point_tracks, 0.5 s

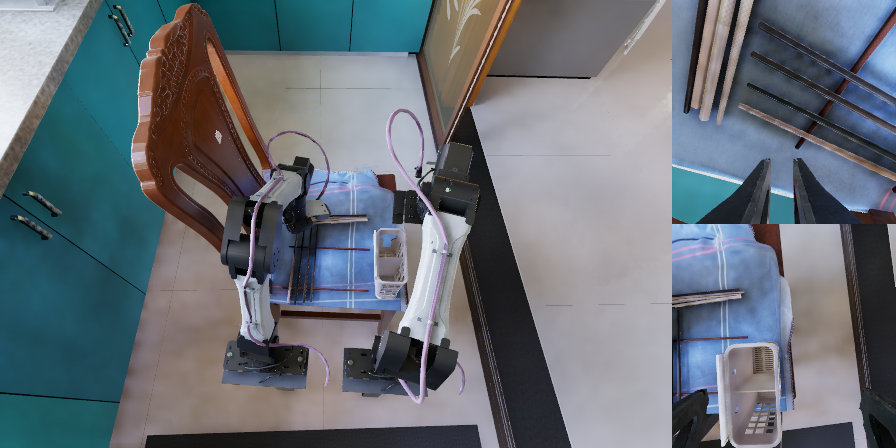R 190 -27 776, 4 4 100, 100 7 -4, 90. L -117 14 1033, -7 51 86, 42 80 -43, 13. Camera 970, 0 -50 -87
0: (435.4, 206.9, 0.656)
1: (397.2, 210.0, 0.778)
2: (447.1, 213.5, 0.774)
10: (295.1, 206.5, 0.930)
11: (298.3, 233.4, 1.026)
12: (294.1, 224.4, 1.040)

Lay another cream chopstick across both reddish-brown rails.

0: (435.4, 206.9, 0.656)
1: (397.1, 210.0, 0.778)
2: (447.1, 213.5, 0.774)
10: (290.7, 195.4, 0.966)
11: (291.7, 222.8, 1.061)
12: (291.8, 213.7, 1.077)
